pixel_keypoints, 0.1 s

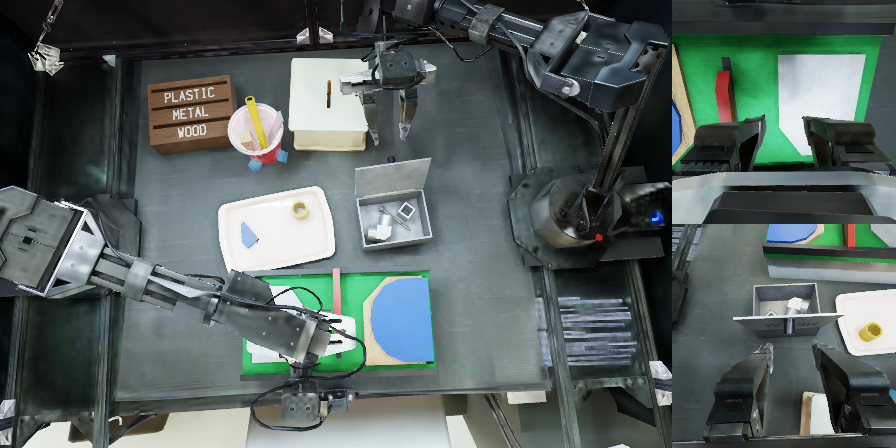R 91 -151 732, 11 87 47, -99 14 -2, 37. L -54 166 700, -7 21 98, -100 1 -7, 34. Camera 852, -1 -21 -98

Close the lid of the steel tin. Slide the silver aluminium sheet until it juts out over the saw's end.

R550258494572366495535373494 L466652500450650500483649501
